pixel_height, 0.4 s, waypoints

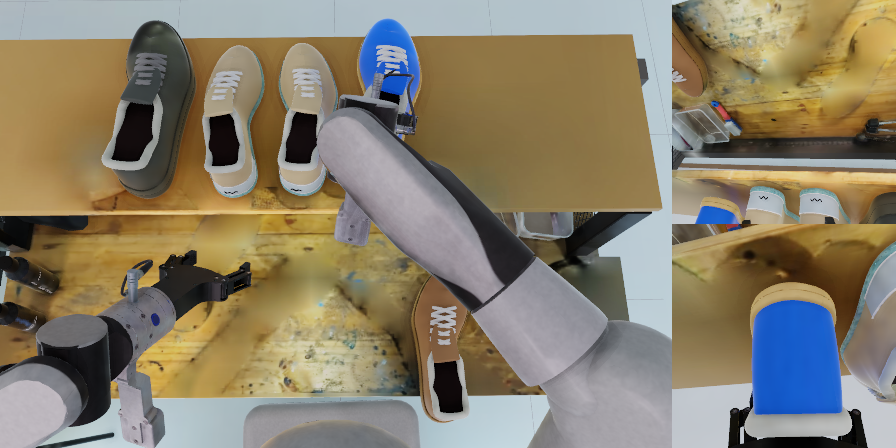R 61 752 399, 13 83 55, -98 1 21, 62. L -151 753 185, 31 77 55, -95 20 26, 69. Camera 1118, 0 95 31, 100 0 0

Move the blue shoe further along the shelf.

R378113371501500501459 L216266365
